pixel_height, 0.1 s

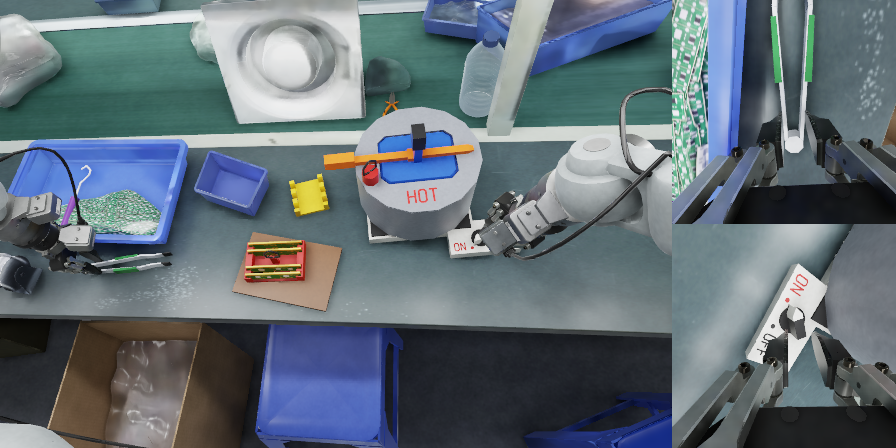R 179 768 357, -20 94 29, -54 -35 77, 25. L -595 833 352, 7 100 1, 13 0 -99, 20. Camera 850, -11 89 45, 99 12 0

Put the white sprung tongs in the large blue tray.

R492231082500500500501 L097267018500500500490
